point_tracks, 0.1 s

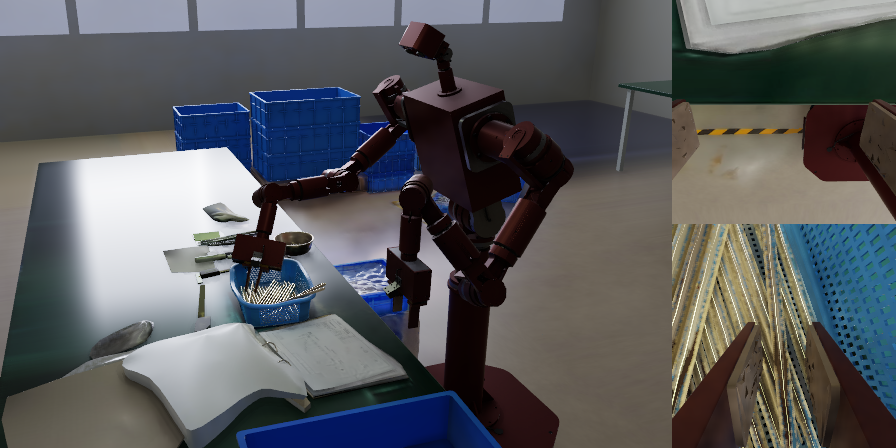R -237 178 1907, -18 95 -26, -98 -19 -1, 19. L 160 208 1573, -2 93 36, -35 -35 87, 74. Camera 853, 0 -94 -34
0: (260.6, 246.6, 1.938)
1: (258.4, 288.9, 1.907)
2: (244.7, 286.2, 1.907)
10: (408.2, 266.9, 1.529)
11: (396.5, 305.0, 1.613)
12: (414.3, 323.7, 1.532)

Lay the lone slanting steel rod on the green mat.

0: (260.6, 246.6, 1.938)
1: (258.3, 288.9, 1.907)
2: (244.8, 286.3, 1.907)
10: (408.3, 267.0, 1.529)
11: (396.5, 305.0, 1.613)
12: (414.3, 323.8, 1.532)
